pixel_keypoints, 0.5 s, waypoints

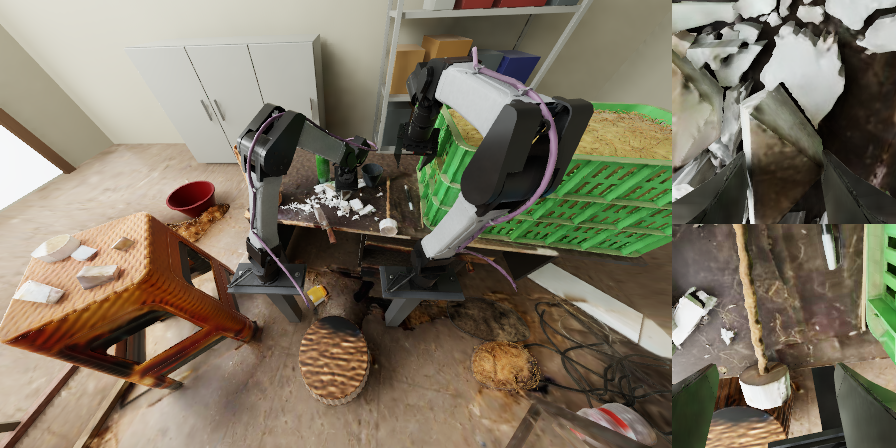R 233 -188 594, 16 29 95, 95 21 -22, 63. L 40 -135 790, 1 8 100, 100 -2 -1, 38. Camera 547, -3 -65 -76

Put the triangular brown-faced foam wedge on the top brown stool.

R583371500558409502589414498 L509411409513429424503429424
